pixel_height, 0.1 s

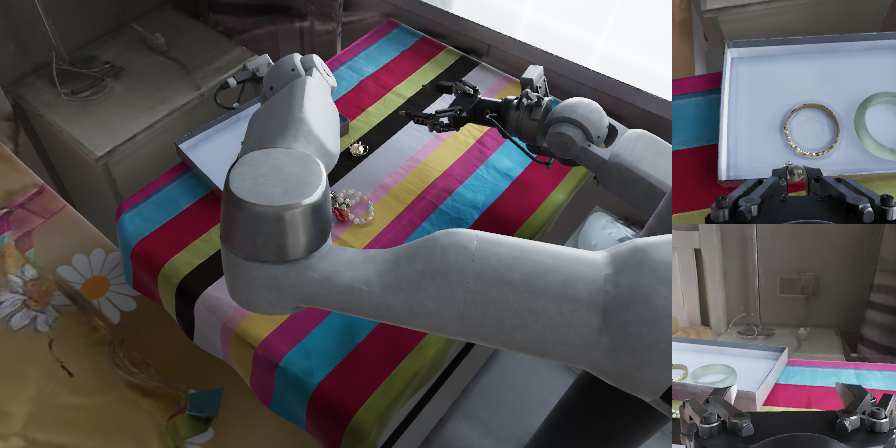R 147 728 869, -82 24 52, 53 0 85, 88. L -140 777 753, -30 87 39, 79 0 61, 13. Camera 841, 0 79 62, 100 0 0

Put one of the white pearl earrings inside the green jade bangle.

L279143063501510500497
